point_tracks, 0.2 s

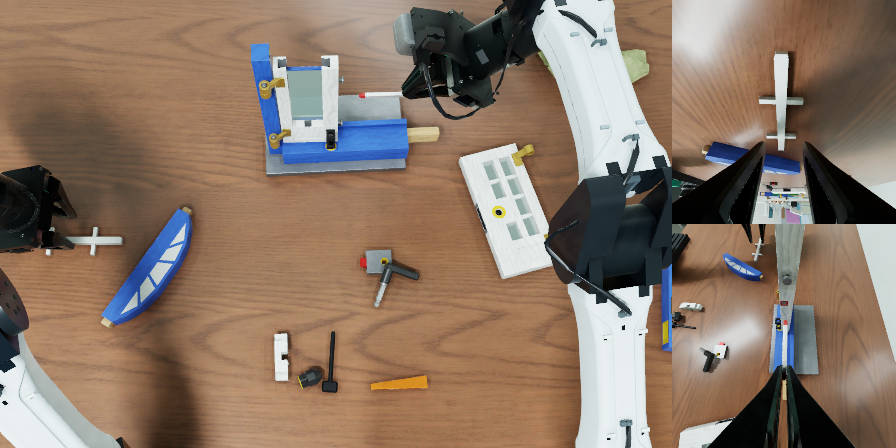R 94 -164 847, -70 28 65, -6 -94 34, 4. L -355 7 912, 34 31 89, -2 -94 33, 38. Camera 901, 0 -34 -94
0: (497.2, 44.7, 0.768)
1: (413.9, 97.4, 0.843)
2: (412.1, 80.5, 0.851)
10: (-5.4, 198.4, 0.805)
11: (67.8, 208.9, 0.922)
12: (62.8, 250.6, 0.902)

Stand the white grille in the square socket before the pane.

0: (497.1, 44.4, 0.768)
1: (413.7, 95.9, 0.843)
2: (412.2, 81.6, 0.850)
10: (2.3, 201.8, 0.810)
11: (74.5, 214.0, 0.926)
12: (68.7, 254.9, 0.906)
